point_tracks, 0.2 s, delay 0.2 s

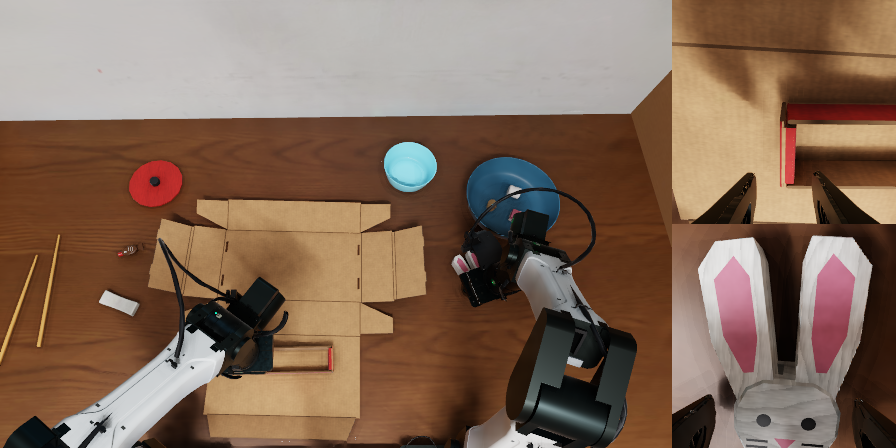R 297 127 908, -7 27 96, 94 -30 16, 66. L -156 248 807, 0 42 91, 100 -3 1, 27. Camera 896, 1 -41 -91
0: (506.0, 276.6, 0.793)
1: (461.4, 292.6, 0.901)
2: (498.6, 279.0, 0.915)
10: (237.6, 348.3, 0.698)
11: (263.7, 358.9, 0.807)
12: (237.8, 359.7, 0.807)

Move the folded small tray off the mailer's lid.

0: (518.3, 265.3, 0.743)
1: (469.6, 283.1, 0.852)
2: (509.2, 268.6, 0.865)
10: (237.8, 348.1, 0.698)
11: (263.9, 358.9, 0.807)
12: (237.8, 359.6, 0.807)
